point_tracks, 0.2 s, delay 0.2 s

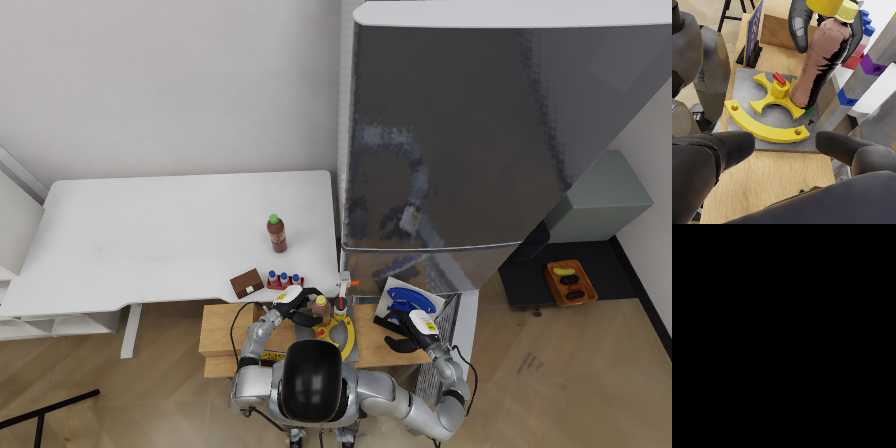R 165 335 1177, -85 17 50, -2 -95 30, 48, tips -18 91 192, -20 153 199, -18 100 111, -38 101 108, -57 105 101. L -53 287 1249, 89 31 33, 11 -86 50, 63, tips 10 83 196, 11 161 200, 12 102 112, 31 108 109, 50 113 101. Camera 1278, 2 -53 -85
0: (423.8, 327.4, 1.118)
1: (388.2, 339.7, 1.167)
2: (386.9, 317.7, 1.188)
3: (-0.018, 0.091, 0.192)
4: (-0.020, 0.153, 0.199)
5: (-0.018, 0.100, 0.111)
6: (-0.038, 0.101, 0.108)
7: (-0.057, 0.105, 0.101)
10: (287.4, 299.9, 1.210)
11: (322.1, 296.7, 1.270)
12: (318.9, 320.3, 1.229)
13: (0.010, 0.083, 0.196)
14: (0.011, 0.161, 0.200)
15: (0.012, 0.102, 0.112)
16: (0.031, 0.108, 0.109)
17: (0.050, 0.113, 0.101)

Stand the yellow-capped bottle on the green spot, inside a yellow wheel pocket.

0: (423.8, 327.4, 1.118)
1: (388.2, 340.6, 1.166)
2: (386.9, 316.8, 1.188)
3: (-0.018, 0.092, 0.192)
4: (-0.020, 0.152, 0.199)
10: (287.3, 300.4, 1.211)
11: (320.9, 304.0, 1.260)
12: (319.4, 314.4, 1.241)
13: (0.010, 0.082, 0.196)
